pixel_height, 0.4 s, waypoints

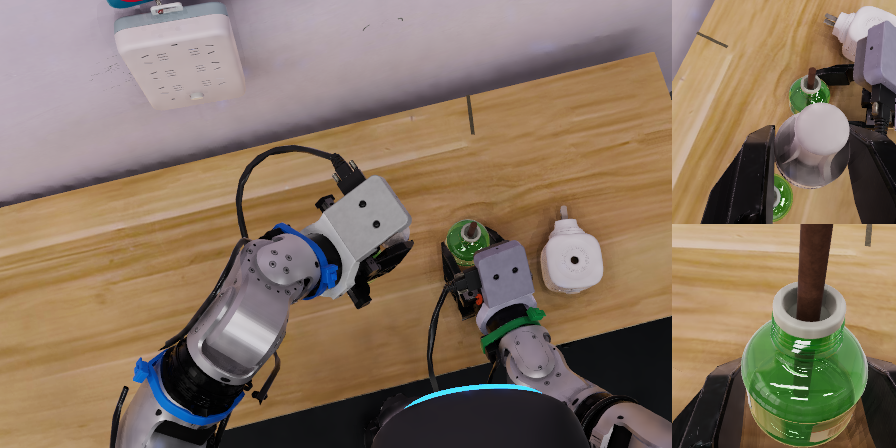R 144 1046 237, -32 40 86, 94 1 35, 46. L 53 872 208, 65 65 40, 55 -3 -84, 28. Camera 1067, 0 97 24, 100 0 0

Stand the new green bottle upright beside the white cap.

R466245017500499499484 L394231195500499501482
